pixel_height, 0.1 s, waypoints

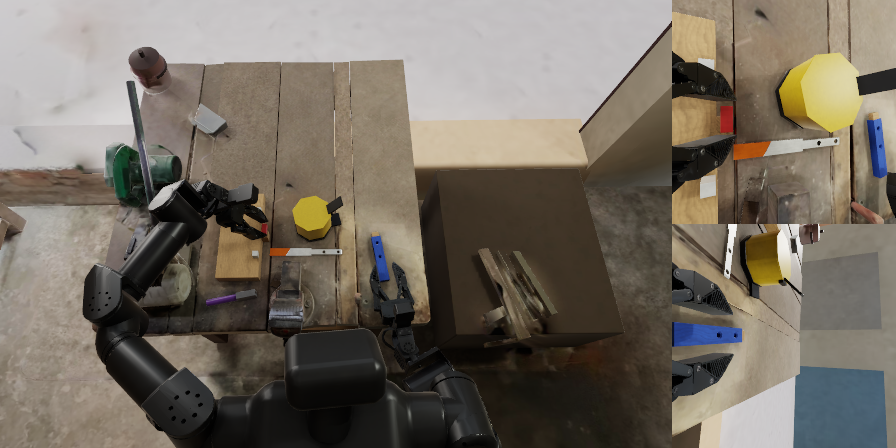R 135 1165 380, -15 21 97, 99 0 15, 47. L -223 1168 506, 50 87 0, 0 0 -100, 41. Camera 1265, 0 91 41, 100 0 0

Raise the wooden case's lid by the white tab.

R385268100500500500499 L261226126501500500501
